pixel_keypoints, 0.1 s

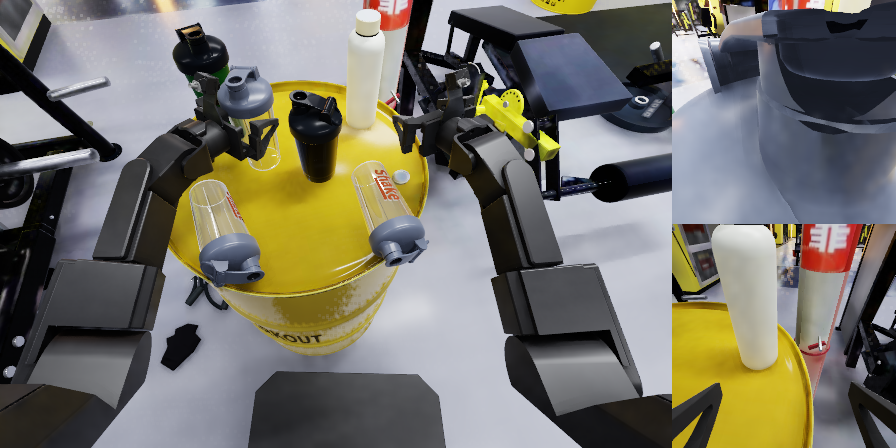R 161 -215 580, -40 -63 66, 91 -37 19, 99. L -155 -209 570, 55 -61 57, 83 48 -29, 92. Base. Camera 501, -1 -51 -86

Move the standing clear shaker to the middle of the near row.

R604364541538338519587308528 L369380501440353503399322499 B500500500
